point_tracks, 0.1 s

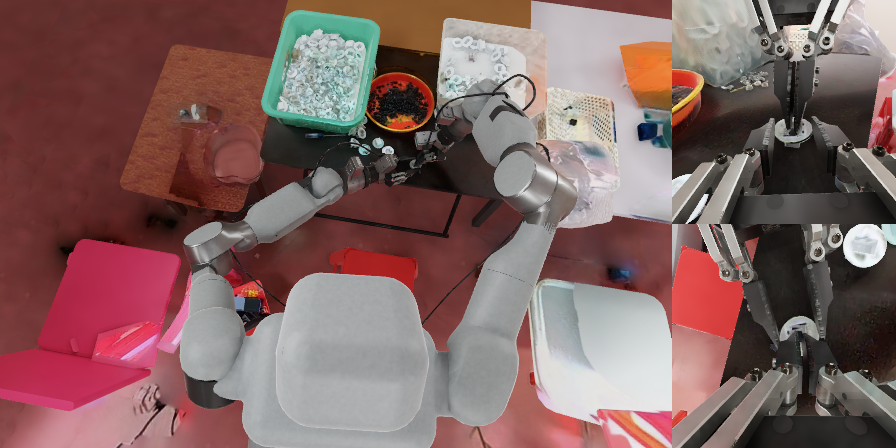R 241 -180 1259, -35 36 87, -11 -93 34, 7. L 235 -177 1263, 89 -24 39, 37 88 -31, 33. Camera 1139, 1 -34 -94
0: (440.0, 142.3, 1.155)
1: (418.0, 167.5, 1.255)
2: (416.5, 159.4, 1.264)
10: (380.9, 172.4, 1.216)
11: (418.9, 171.9, 1.255)
12: (411.3, 157.2, 1.271)

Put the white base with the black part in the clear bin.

0: (442.3, 140.9, 1.144)
1: (418.3, 165.5, 1.243)
2: (417.3, 157.4, 1.252)
10: (381.0, 172.1, 1.215)
11: (419.9, 173.8, 1.252)
12: (410.3, 155.1, 1.273)
